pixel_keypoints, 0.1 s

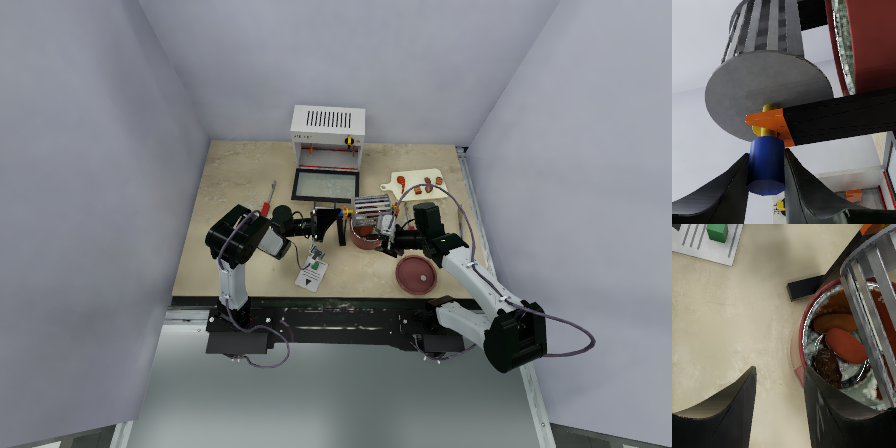R 131 62 911, -83 3 56, 19 -92 34, 31. L 6 -34 947, 99 -8 6, -5 19 98, 23. Camera 979, 2 -47 -88

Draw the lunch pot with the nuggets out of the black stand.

R572524520536532521537514517 L466489502501488488501482515
